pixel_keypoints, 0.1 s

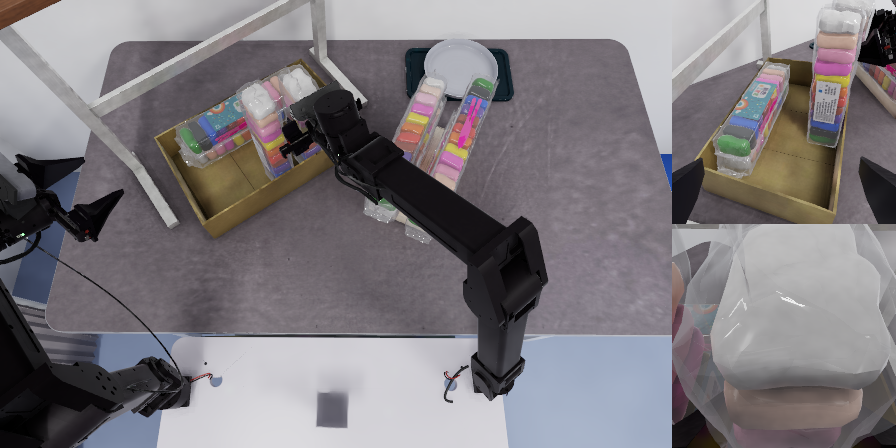R -63 -209 787, -50 -51 70, 82 -55 19, 55. L -373 -69 640, 58 -54 62, 78 58 -23, 88. Camera 868, -1 -35 -94

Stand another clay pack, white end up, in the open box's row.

R504378485456359488488330488
